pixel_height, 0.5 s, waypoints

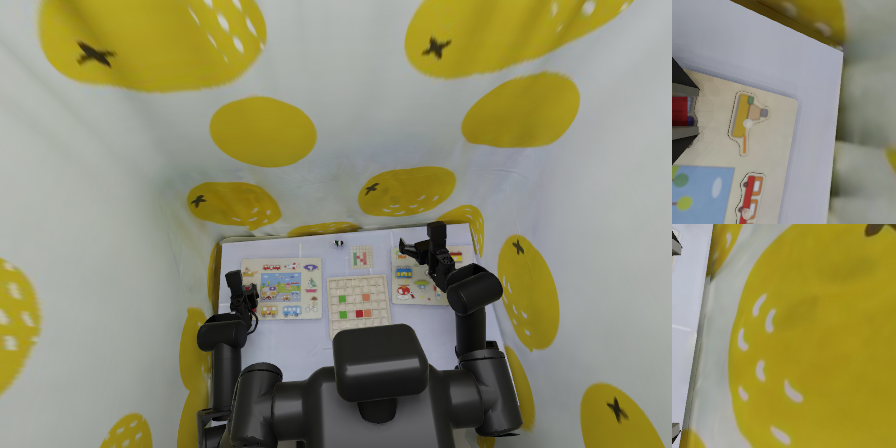R 242 1029 422, -21 58 79, 97 3 23, 107. L -344 1225 295, -14 79 60, 98 0 22, 23. Camera 1249, -2 91 41, 100 2 0

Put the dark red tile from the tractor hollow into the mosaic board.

L248288045500500500495
